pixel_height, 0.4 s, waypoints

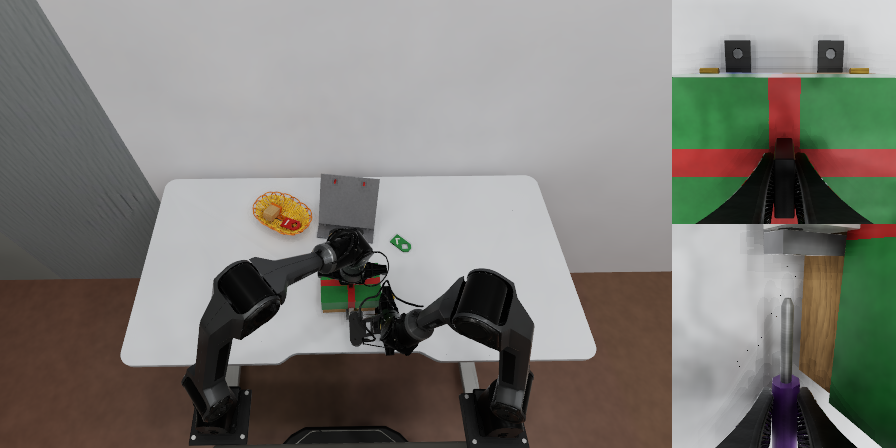R 121 1004 371, -2 87 50, -5 -50 87, 11. L 37 933 439, -1 98 18, 100 0 5, 10. Camera 1027, 0 84 54, 100 0 0

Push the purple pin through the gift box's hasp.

R379316025500500500489 L351279094500500500490
